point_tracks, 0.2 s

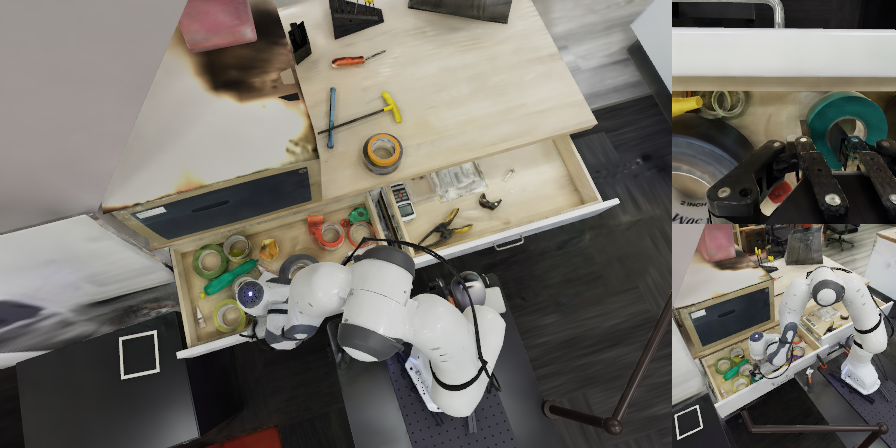R -223 274 1357, -2 29 96, -96 27 -10, 24. Camera 1269, 0 -29 -96
0: (262.8, 303.5, 1.243)
1: (274.9, 305.2, 1.360)
2: (261.9, 309.1, 1.355)

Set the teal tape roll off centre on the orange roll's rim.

0: (270.6, 295.4, 1.163)
1: (279.5, 299.5, 1.278)
2: (273.2, 301.4, 1.277)
